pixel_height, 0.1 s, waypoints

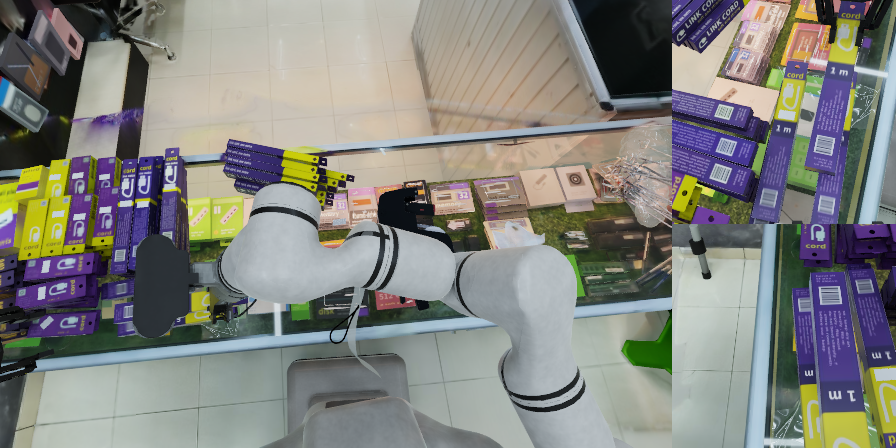R -198 537 54, -47 88 -7, -16 0 99, 25. L -411 469 -4, 33 90 28, 38 14 -92, 50. Camera 660, 0 95 32, 100 0 0

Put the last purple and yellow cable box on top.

R197306107500499500486 L034336191500500500501
